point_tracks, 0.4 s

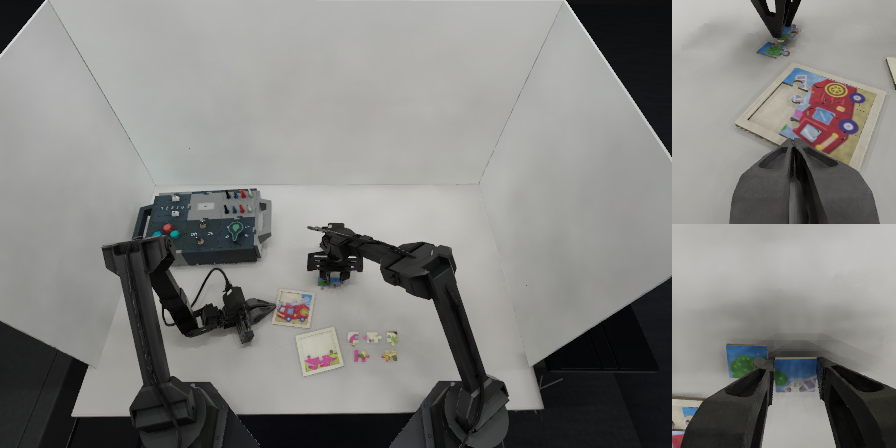R -3 157 1098, -1 58 81, 100 2 0, 27. L -178 230 1056, 84 -10 53, 41 76 -51, 0. Camera 1018, 2 -56 -83
0: (335.2, 257.4, 1.001)
1: (326.7, 278.6, 1.098)
2: (343.0, 278.9, 1.098)
10: (228.6, 316.9, 0.992)
11: (272.8, 310.2, 1.051)
12: (270.5, 303.9, 1.061)

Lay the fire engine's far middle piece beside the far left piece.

0: (344.9, 255.2, 1.004)
1: (336.4, 276.1, 1.102)
2: (350.1, 276.1, 1.103)
10: (229.4, 319.1, 0.996)
11: (273.0, 313.4, 1.057)
12: (270.7, 307.2, 1.068)
